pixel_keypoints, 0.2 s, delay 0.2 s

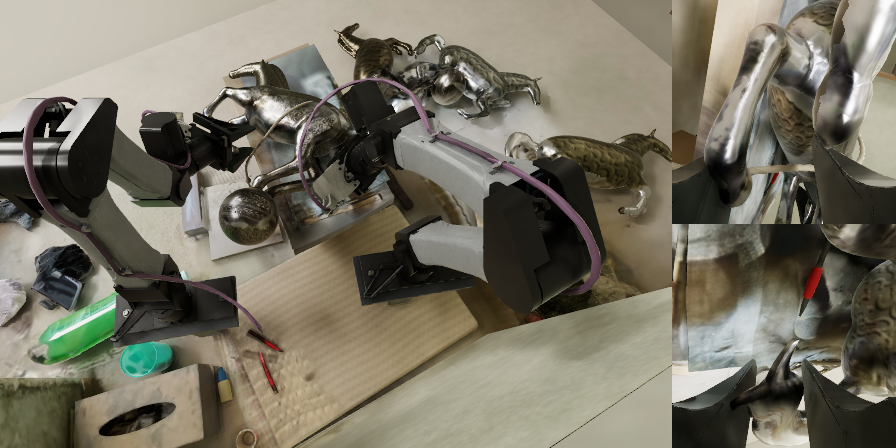R 50 -133 758, -29 9 95, -69 -71 -14, 34. L -193 -185 793, 46 -57 68, 20 -68 -70, 51. Camera 946, 0 -38 -93

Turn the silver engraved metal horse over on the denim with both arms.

R551377494529407493524395499 L374405504411347505412384500
